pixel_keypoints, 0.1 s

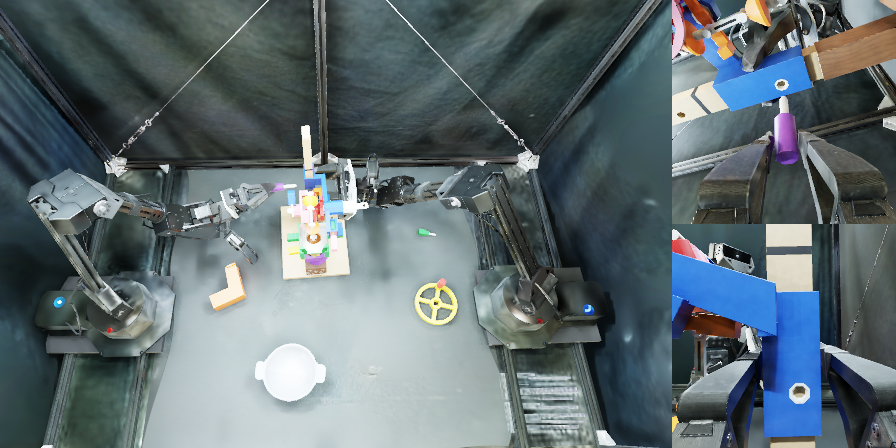R -62 -98 985, -85 -15 -51, -9 -90 42, 40. L -151 -86 1005, 95 -31 8, -5 10 99, 17. Camera 1043, 2 -43 -90

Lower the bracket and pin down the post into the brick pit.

R516455509474456512473427508 L391472509440451506438448513
